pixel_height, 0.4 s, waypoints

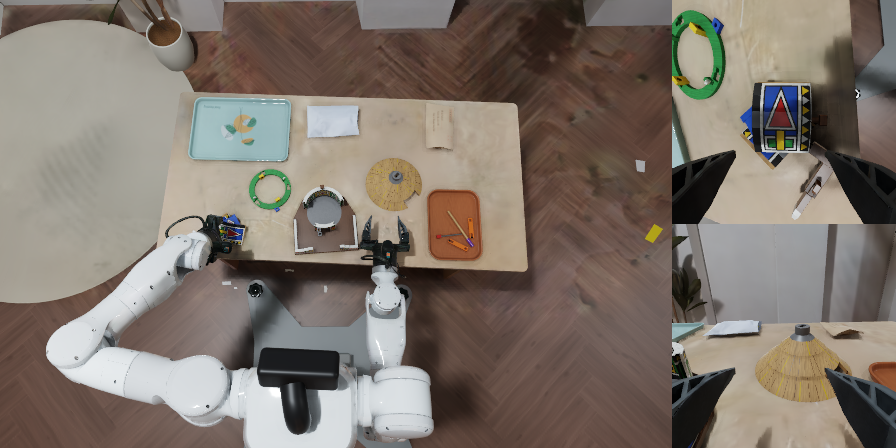R 136 1319 359, 4 14 99, 100 4 -5, 79. L -381 1322 320, 6 92 40, -19 40 -90, 79. Camera 1398, -1 97 26, 100 1 0

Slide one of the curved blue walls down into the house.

L223232039495500501500
